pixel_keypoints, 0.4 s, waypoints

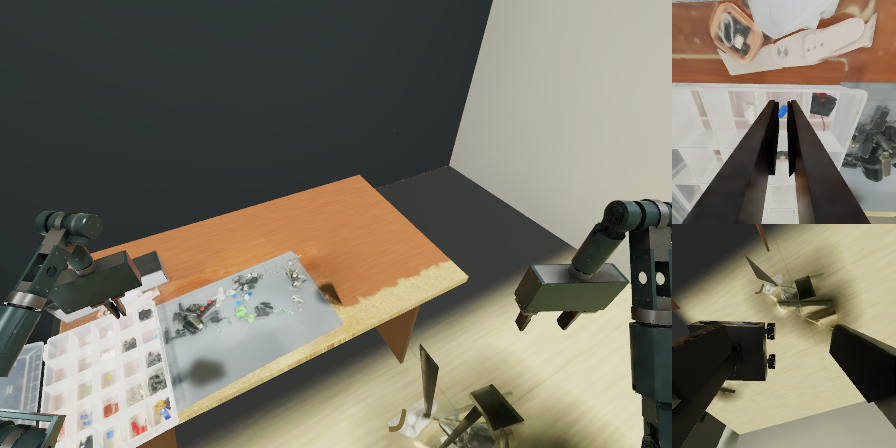R 424 202 658, 1 76 65, 100 -2 1, 80. L -527 212 778, 0 75 66, 85 -34 39, 6. Base. Camera 725, 0 -75 -66

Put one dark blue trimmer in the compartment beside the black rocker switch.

R732591500 L267593523295635519286640523 B500500500
